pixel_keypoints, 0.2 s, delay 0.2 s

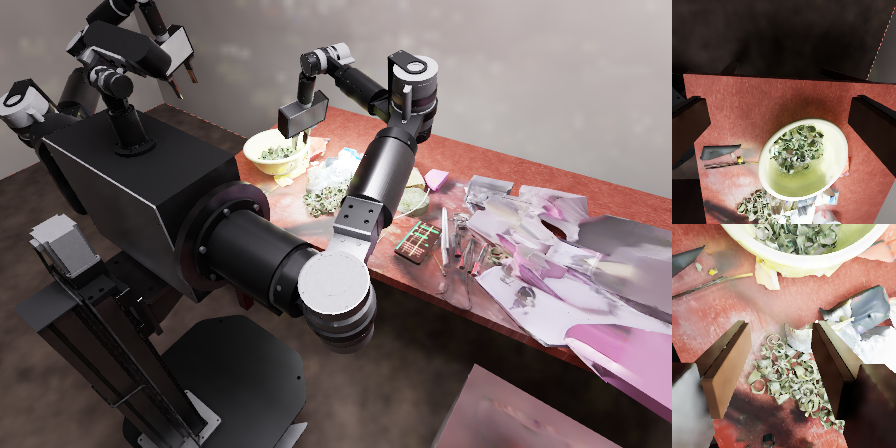R -112 -251 1196, -16 47 87, 76 -51 41, 33. L -480 -440 1242, 9 56 82, 39 -78 49, 74. Camera 872, 0 -71 -70

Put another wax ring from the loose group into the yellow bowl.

R505440508500491492510479493 L335244500359284498344308502
